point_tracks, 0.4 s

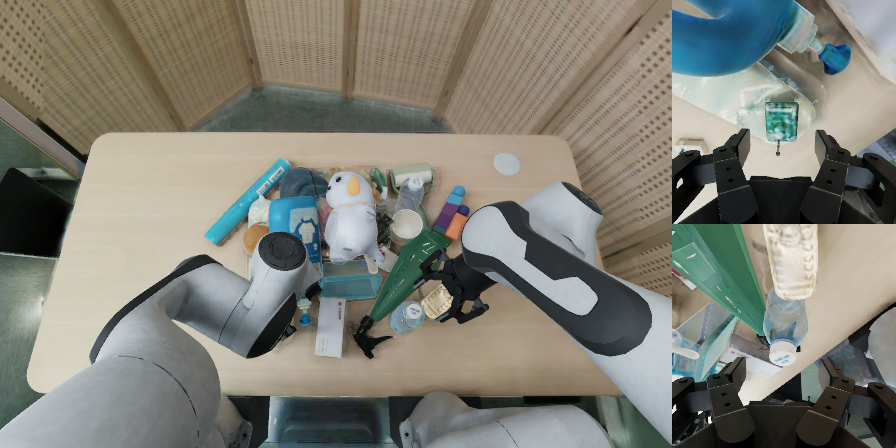R 188 152 734, -47 58 67, 52 79 -32, 65. L -145 205 797, -21 51 83, 62 73 -29, 57. Camera 905, 0 -37 -93
0: (474.5, 270.6, 0.654)
1: (418.2, 282.2, 0.748)
2: (443.8, 319.1, 0.721)
10: (272.8, 300.0, 0.698)
11: (279.1, 333.7, 0.786)
12: (258.8, 304.9, 0.809)

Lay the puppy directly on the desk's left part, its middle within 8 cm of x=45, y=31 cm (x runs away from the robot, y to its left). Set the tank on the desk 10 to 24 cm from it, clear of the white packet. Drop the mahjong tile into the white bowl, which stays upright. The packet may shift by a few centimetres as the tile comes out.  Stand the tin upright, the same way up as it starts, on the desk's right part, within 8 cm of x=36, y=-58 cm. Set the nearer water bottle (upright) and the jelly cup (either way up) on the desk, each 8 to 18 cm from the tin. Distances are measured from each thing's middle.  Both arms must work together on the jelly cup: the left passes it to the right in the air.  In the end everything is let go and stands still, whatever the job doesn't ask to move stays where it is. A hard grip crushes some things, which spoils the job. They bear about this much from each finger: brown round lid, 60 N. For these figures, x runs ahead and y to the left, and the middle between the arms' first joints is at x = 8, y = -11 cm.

0: (464.5, 277.5, 0.669)
1: (410.4, 288.0, 0.763)
2: (435.2, 324.3, 0.736)
10: (271.0, 304.1, 0.719)
11: (277.3, 336.3, 0.808)
12: (257.7, 308.2, 0.830)
